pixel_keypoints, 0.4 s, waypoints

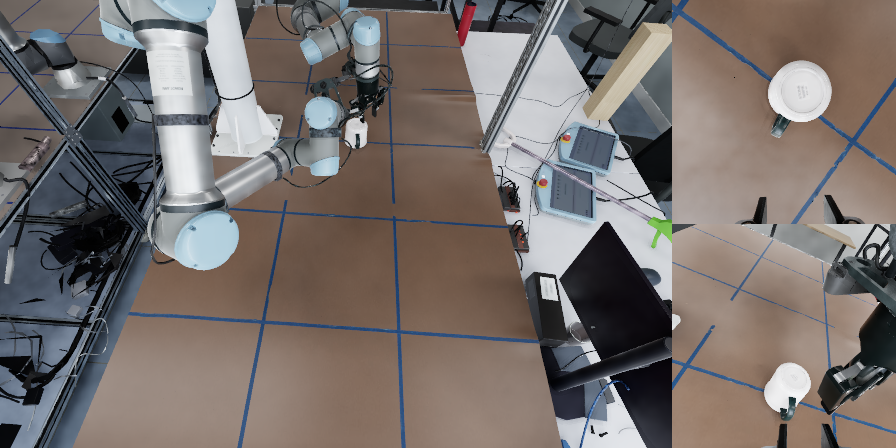R 24 -350 1131, 20 -25 95, 94 -23 -26, 31. L 116 -386 1242, 9 57 82, 84 -49 25, 50. Camera 1001, 1 -57 -82

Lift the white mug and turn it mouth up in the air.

R500339500499346501516337499 L525341583530369581515370594
